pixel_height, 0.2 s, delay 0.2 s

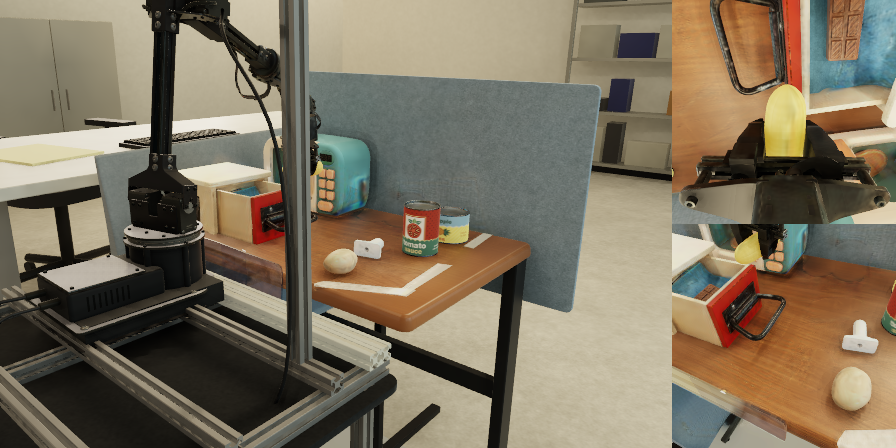R -64 201 1012, 3 98 18, -71 -11 70, 28. Camera 321, 0 29 96, 100 0 0

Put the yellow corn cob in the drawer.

R255169121501526503493
